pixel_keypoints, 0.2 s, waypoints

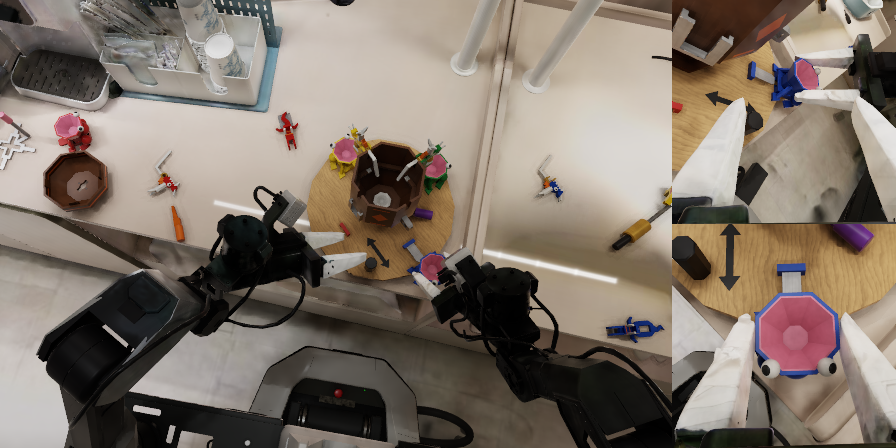R 165 74 882, -43 -43 79, 83 -53 16, 50. L 15 36 809, 90 -16 41, 43 40 -81, 69. Camera 935, 0 -28 -96

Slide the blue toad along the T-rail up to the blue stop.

R641622502590570506601558498 L437555500524554497496516502
